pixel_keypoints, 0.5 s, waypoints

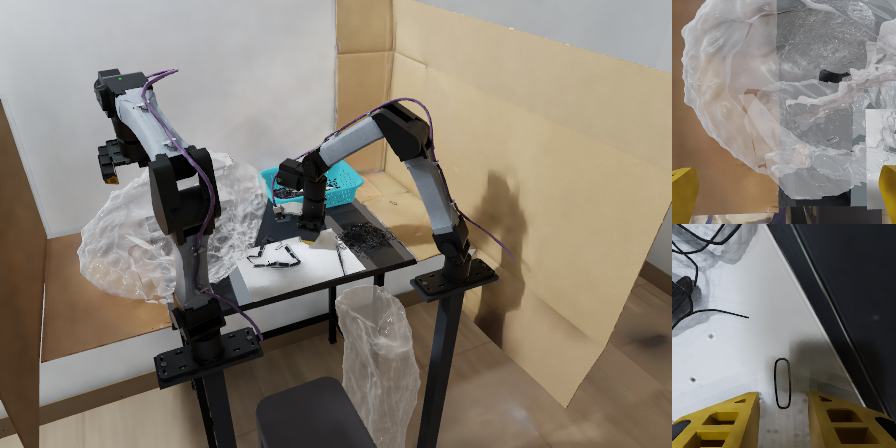R -74 39 1382, -13 83 55, 10 -54 84, 21. L -417 -108 1081, -18 51 84, 91 -24 34, 92. Camera 796, 0 -84 -54

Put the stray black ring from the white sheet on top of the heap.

R479456494473516500474509487 L298371500334417501278433499
